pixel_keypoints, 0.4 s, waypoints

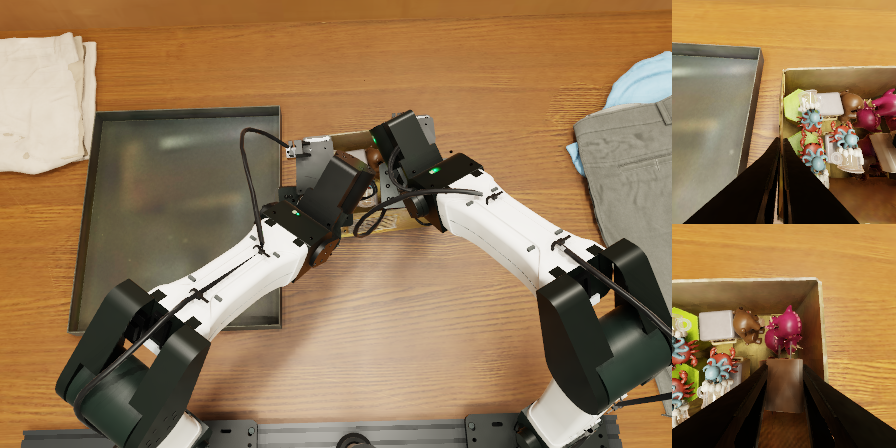R 117 -71 895, 3 -16 99, 100 -7 -5, 34. L -33 -54 880, -6 -35 93, 100 -8 3, 5. Camera 898, -1 -34 -94

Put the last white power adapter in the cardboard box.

R584457508568447507581446509 L481487500486447500473449500
